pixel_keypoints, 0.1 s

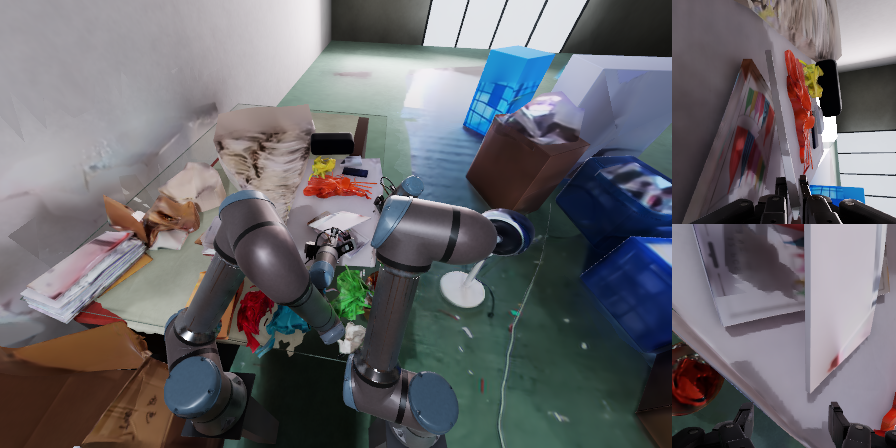R 199 -32 1187, -24 34 91, -46 -86 20, 63. L -2 41 1066, 15 -40 90, 18 -89 -42, 11. Camera 923, 1 -69 -72

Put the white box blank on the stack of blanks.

R558474491550500490542481490 L495534493500510496499516491
